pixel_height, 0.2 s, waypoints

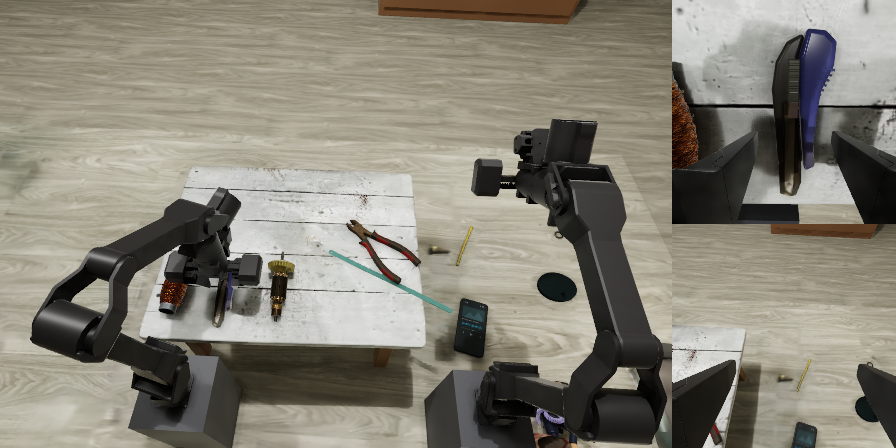R 344 561 511, 5 62 78, 100 -2 -5, 86. L -228 805 395, 0 100 -1, 100 0 -3, 54. Camera 1140, 2 82 57, 100 -2 0

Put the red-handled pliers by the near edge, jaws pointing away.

R514172580500500500500 L220280356500501500499
